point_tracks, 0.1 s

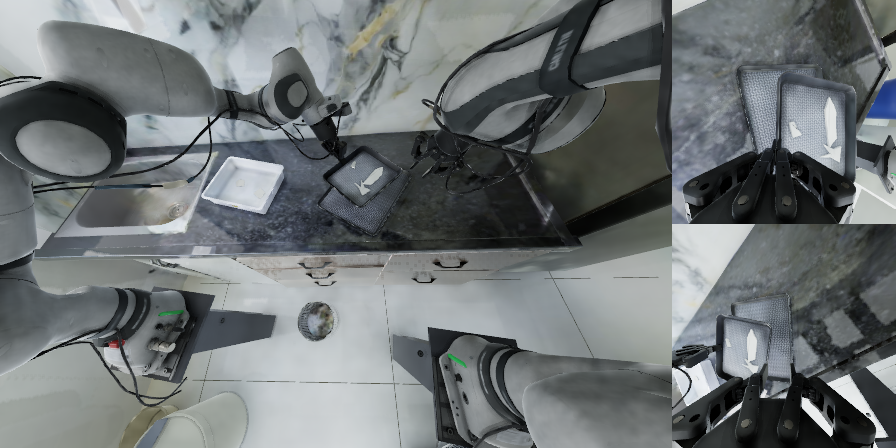R 245 -159 549, -17 28 94, 78 63 -4, 40. L 25 -244 726, 47 56 69, 60 38 -71, 3. Camera 659, -7 -46 -89
0: (450.8, 141.1, 0.436)
1: (411.8, 163.4, 0.550)
2: (428.1, 176.0, 0.548)
10: (326.9, 133.3, 0.644)
11: (344.3, 161.3, 0.718)
12: (340.5, 160.5, 0.734)

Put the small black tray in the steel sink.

0: (485.5, 125.5, 0.404)
1: (441.7, 159.1, 0.520)
2: (462.4, 169.2, 0.508)
10: (321.9, 141.6, 0.627)
11: (337.4, 171.4, 0.702)
12: (334.7, 169.9, 0.716)
